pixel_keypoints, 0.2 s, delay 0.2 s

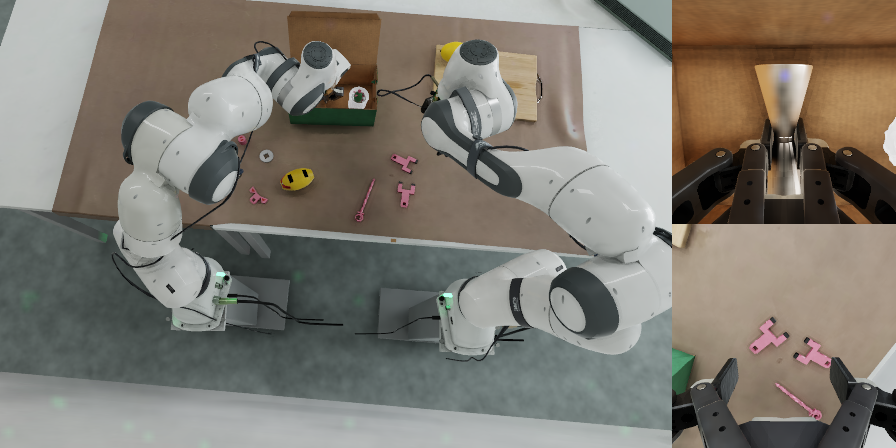R 256 -222 1102, -2 28 96, 38 89 -25, 82. L -44 -390 1307, -1 1 100, 100 4 1, 20. Camera 1182, 1 -26 -97

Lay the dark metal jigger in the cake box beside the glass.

R609339500589353499604398501 L484296501488315501483314501
